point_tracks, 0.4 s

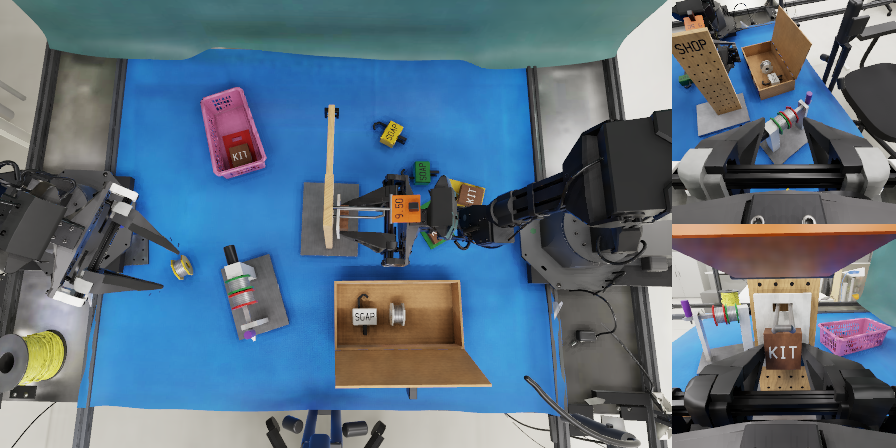R 20 -8 657, -100 -5 -9, 3 -98 19, 37. L -231 55 520, 83 41 37, -37 91 -18, 43. Camera 771, 1 -19 -98
0: (419.0, 222.9, 0.667)
1: (347.8, 236.4, 0.651)
2: (348.7, 202.7, 0.662)
10: (59.9, 228.4, 0.475)
11: (148.8, 288.2, 0.514)
12: (170.4, 243.7, 0.526)

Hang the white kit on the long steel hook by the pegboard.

0: (416.1, 222.2, 0.667)
1: (344.9, 232.3, 0.651)
2: (345.6, 205.2, 0.660)
10: (60.0, 228.3, 0.475)
11: (148.9, 288.1, 0.514)
12: (170.4, 243.7, 0.526)
